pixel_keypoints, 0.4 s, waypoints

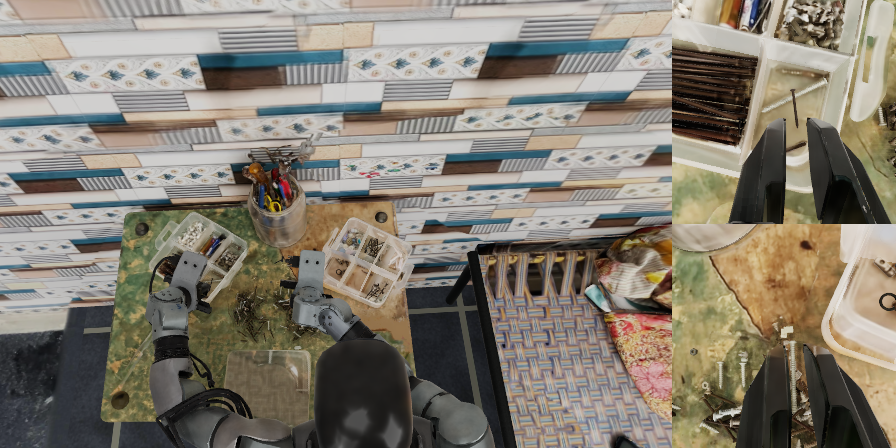R -61 123 1112, -7 -20 98, 99 14 10, 8. L -281 133 1109, 20 -12 97, 94 31 -15, 12. Camera 1095, 1 -45 -89

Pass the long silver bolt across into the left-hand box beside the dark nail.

R474622529467593526477595526 L340615499376596499361588500
